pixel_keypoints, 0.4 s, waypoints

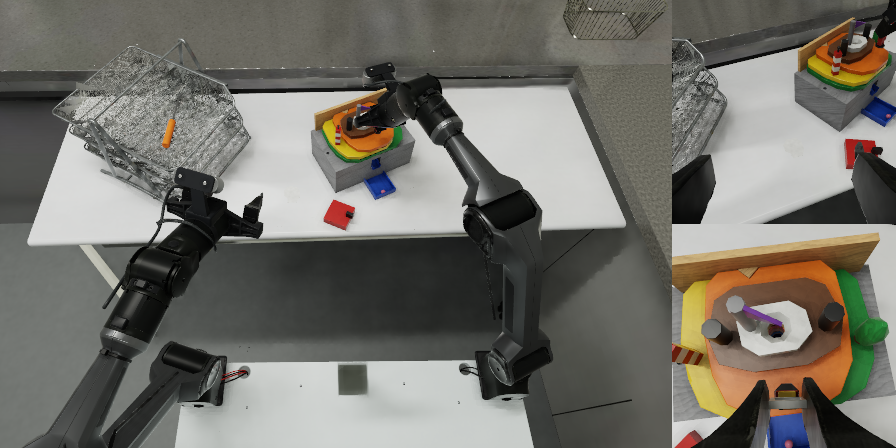R 98 -233 926, -21 -3 98, 93 -30 20, 18. L -175 -48 713, 24 -52 82, 95 28 -11, 83. Camera 895, 1 -49 -87

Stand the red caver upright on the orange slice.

R561327504538349506548344502 L364514500428472500371446500
